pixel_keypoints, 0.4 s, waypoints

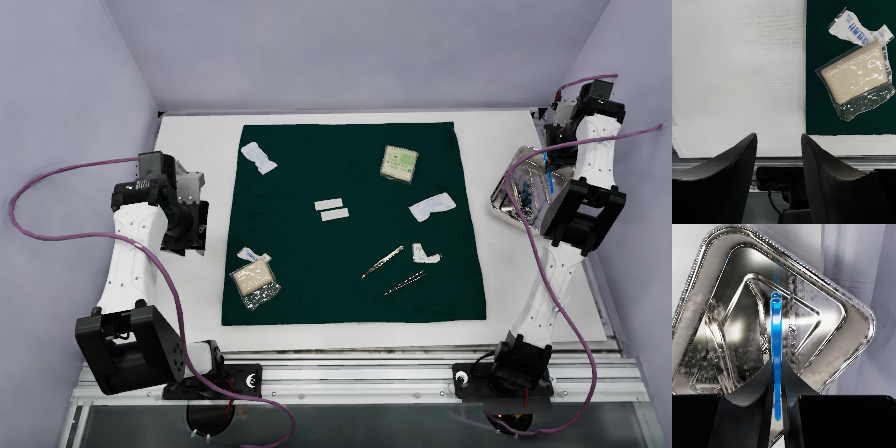R 545 -148 1098, 4 14 99, 100 3 -4, 6. L -303 51 904, 0 23 97, 100 -1 0, 38. Camera 963, 0 -49 -87

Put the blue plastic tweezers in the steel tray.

R732402517704426514711426515 L336519500373536500343536500
